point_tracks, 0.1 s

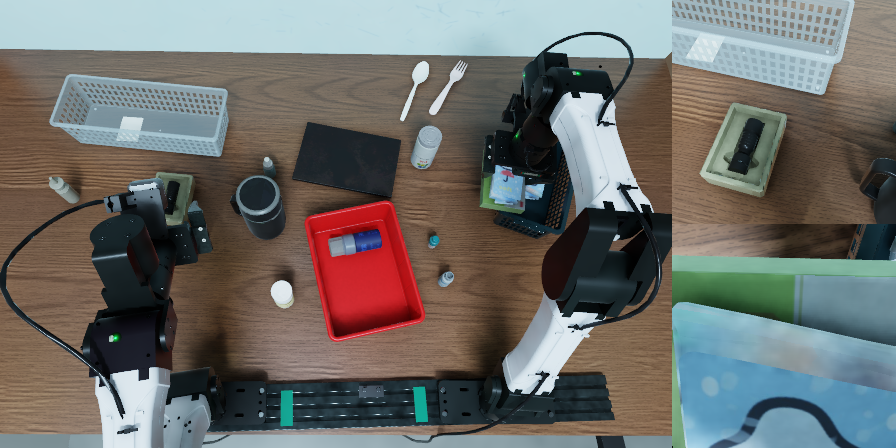R 310 -88 845, -3 37 93, 98 17 -3, 72. L -259 -16 698, -16 -59 79, 99 -14 9, 92. Camera 891, 2 -36 -93
0: (534.1, 140.3, 0.734)
1: (480.8, 171.5, 0.847)
2: (531.1, 179.9, 0.844)
10: (151.3, 266.4, 0.603)
11: (201.4, 208.2, 0.703)
12: (125.7, 218.6, 0.693)

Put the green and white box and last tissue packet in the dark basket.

0: (576.3, 119.5, 0.751)
1: (521.0, 149.4, 0.868)
2: (567.3, 161.1, 0.861)
10: (151.4, 266.5, 0.603)
11: (201.4, 208.2, 0.703)
12: (125.5, 218.8, 0.693)
